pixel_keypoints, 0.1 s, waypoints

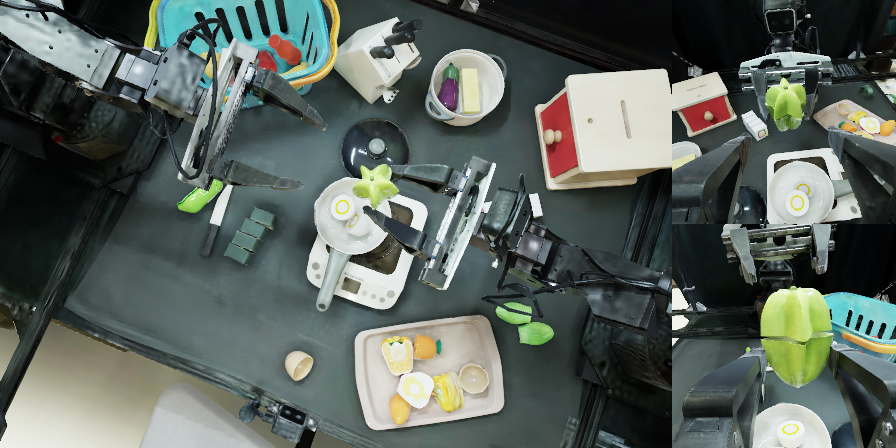R 51 -37 492, -92 -40 4, 40 -91 13, 43. L -32 -74 455, 93 36 11, -36 93 -8, 60. Camera 706, 1 -15 -99

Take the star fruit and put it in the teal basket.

R630523511531476503537453491 L370347518460467495490360506
